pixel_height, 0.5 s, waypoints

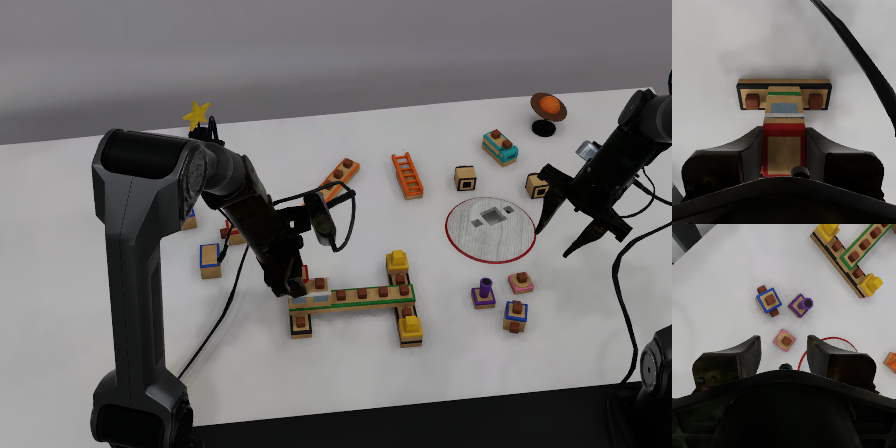R 313 898 808, -39 92 -9, -74 -25 63, 44. L -60 965 783, 33 94 3, -11 0 99, 31. Camera 1047, 0 73 68, 100 0 0

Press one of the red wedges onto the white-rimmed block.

R557236149500500500501 L297278084501500500513
